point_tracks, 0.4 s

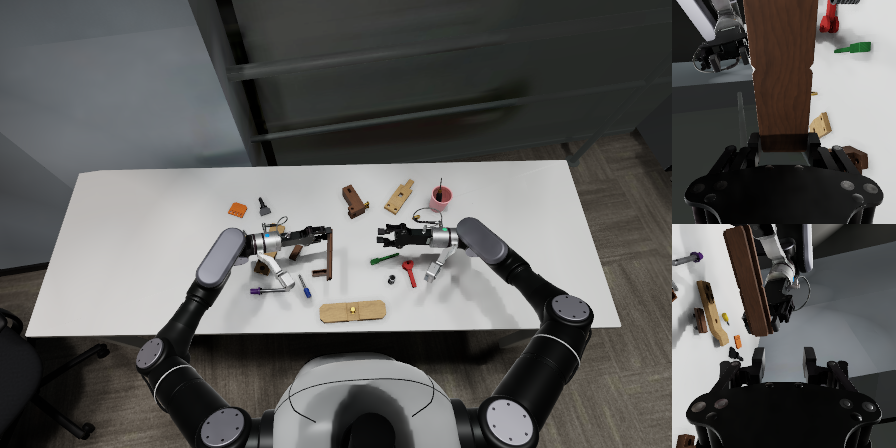R 127 33 1040, -100 -3 2, 0 -61 -80, 31. L -30 29 1085, 94 -13 30, -22 43 87, 37. Camera 1159, -2 -43 -90
0: (425.2, 237.1, 1.038)
1: (380.8, 241.1, 1.060)
2: (382.7, 230.3, 1.019)
10: (284.7, 239.9, 1.049)
11: (323.6, 237.8, 1.110)
12: (327.6, 229.7, 1.060)

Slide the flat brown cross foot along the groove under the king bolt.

0: (442.0, 238.3, 0.995)
1: (395.3, 241.8, 1.019)
2: (397.6, 227.6, 0.985)
10: (279.6, 239.2, 1.021)
11: (318.1, 238.7, 1.086)
12: (320.8, 236.2, 1.069)
